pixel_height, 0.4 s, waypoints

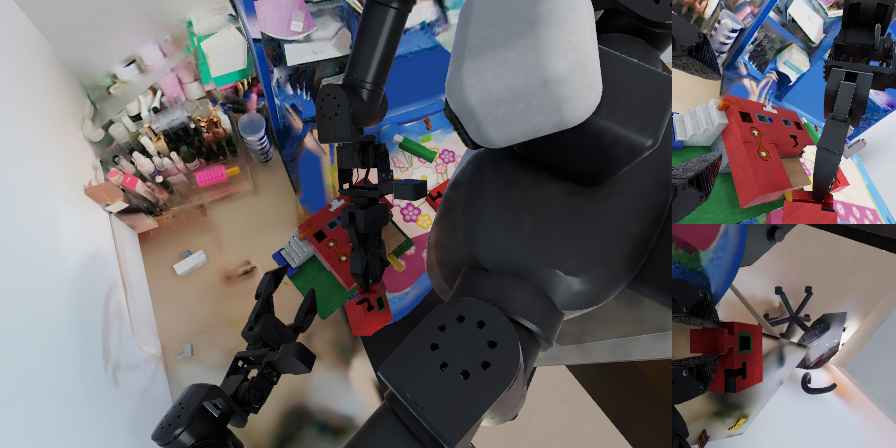R 69 843 181, 9 55 -83, -66 -60 -46, 26. L -73 849 195, 35 36 87, 61 62 -50, 73. Camera 1000, 0 94 34, 100 0 0

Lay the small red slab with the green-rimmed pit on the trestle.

R368293127473547471474 L289282148498494501501
